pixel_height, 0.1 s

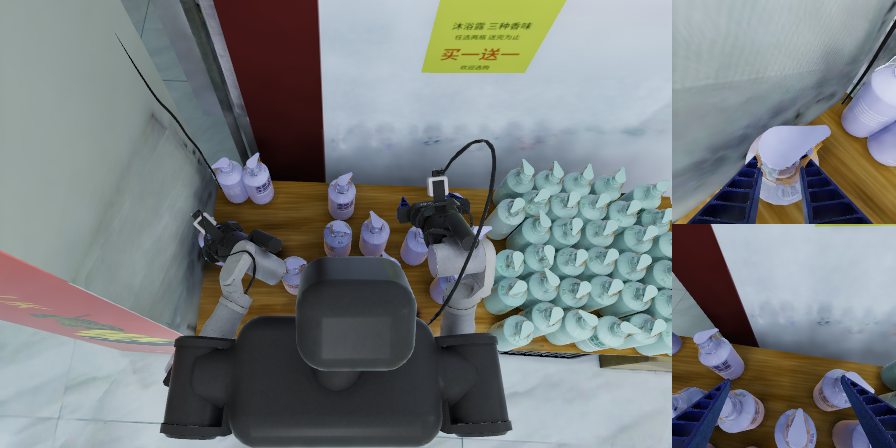R 223 1120 480, -13 60 79, 99 1 15, 103. L -340 1276 433, -61 63 49, 64 1 77, 32. Camera 1474, 0 94 34, 100 0 0

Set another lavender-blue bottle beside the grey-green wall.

L210221204502497501468
